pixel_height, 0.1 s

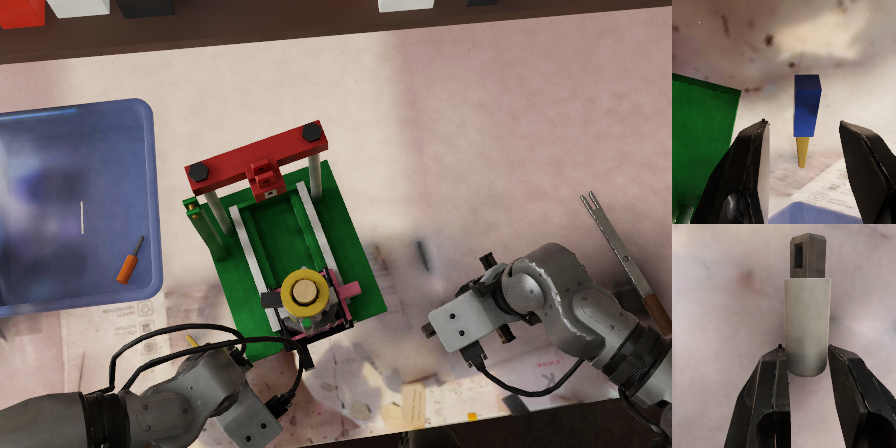R 156 883 148, -28 96 0, -49 -14 86, 22. L -138 878 74, -12 98 14, -78 0 -63, 38. Camera 899, 0 96 27, 100 0 0

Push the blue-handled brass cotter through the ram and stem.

R468308016500500500478 L217374015499501501501
